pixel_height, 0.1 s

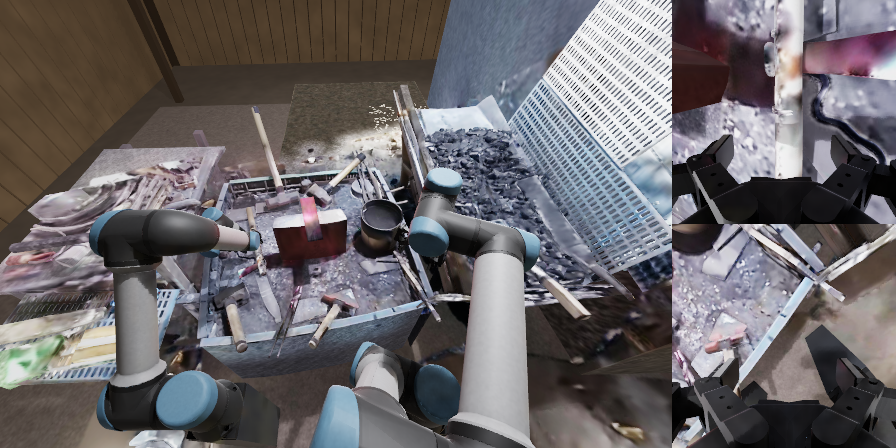R 220 663 441, -1 100 -2, 75 0 -66, 85. L -421 1041 769, 34 93 13, -87 36 -33, 85. Camera 1118, -1 75 66, 100 2 0

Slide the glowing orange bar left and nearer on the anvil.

L250245102500500500501
